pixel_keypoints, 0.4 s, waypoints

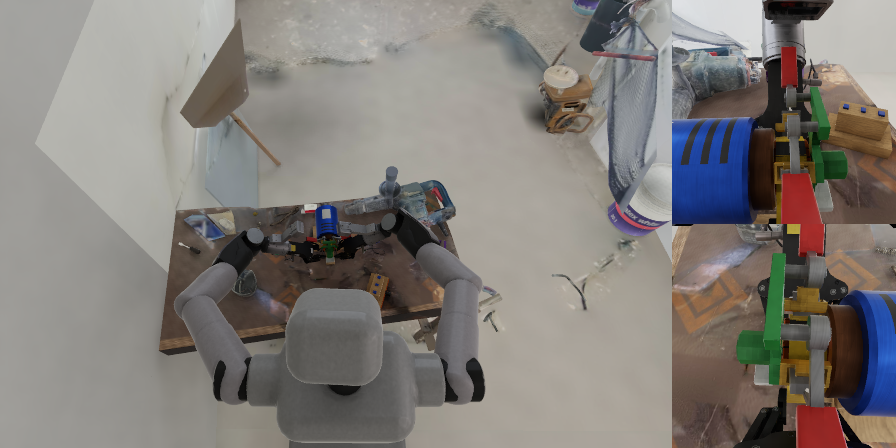R 6 105 1362, -72 41 56, -8 -85 51, 21. L -52 108 1360, 87 18 45, 9 85 -51, 21. Camera 1292, -3 -52 -85

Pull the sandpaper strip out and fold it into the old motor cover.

R526524500502548502501537498 L456537500486550502486539498
